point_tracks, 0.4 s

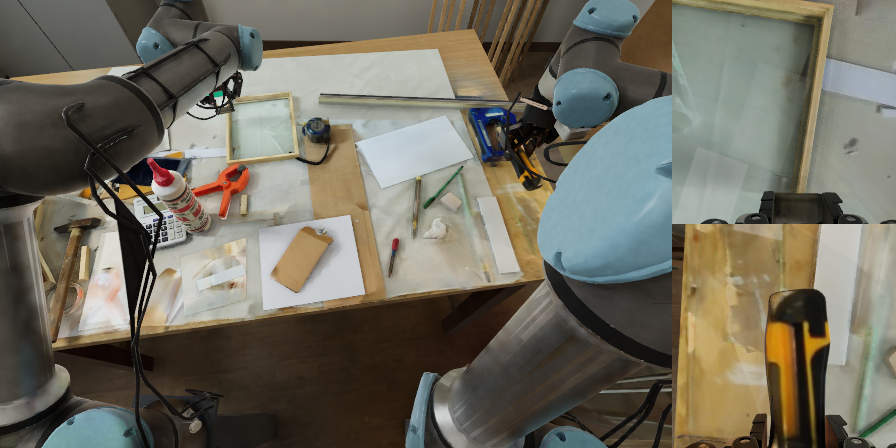R 402 -157 794, 2 46 89, -98 17 -7, 41. L -299 -313 964, 2 46 89, -96 26 -12, 35. Camera 766, -2 -46 -89
0: (544.9, 112.8, 0.688)
1: (531.1, 150.7, 0.796)
2: (504.7, 155.1, 0.792)
10: (210.0, 69.7, 0.858)
11: (214.5, 109.6, 0.961)
12: (234.8, 105.1, 0.967)

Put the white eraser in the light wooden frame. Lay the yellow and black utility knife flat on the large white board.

0: (545.0, 112.7, 0.687)
1: (522.7, 152.0, 0.794)
2: (513.4, 153.6, 0.793)
10: (230.3, 67.4, 0.884)
11: (238.7, 104.8, 0.990)
12: (246.0, 103.9, 0.991)
